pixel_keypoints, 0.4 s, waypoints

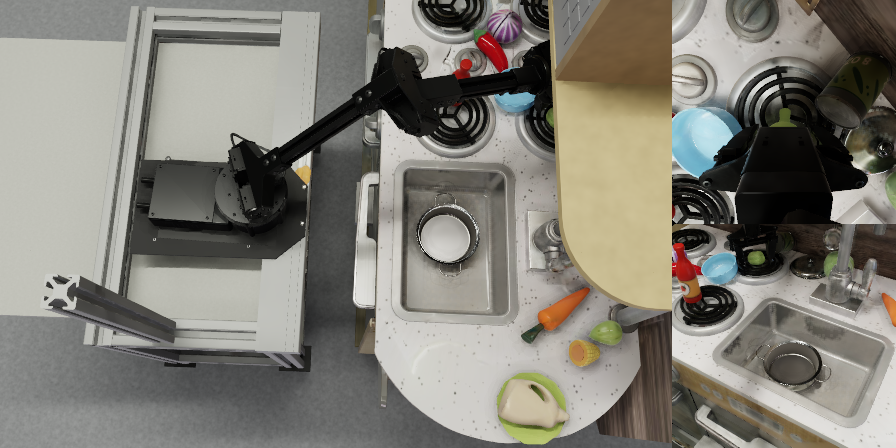R 349 -170 992, 14 23 96, 68 69 -26, 49. Camera 1019, 0 -27 -96

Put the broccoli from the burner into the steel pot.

R737291505702319505737363504
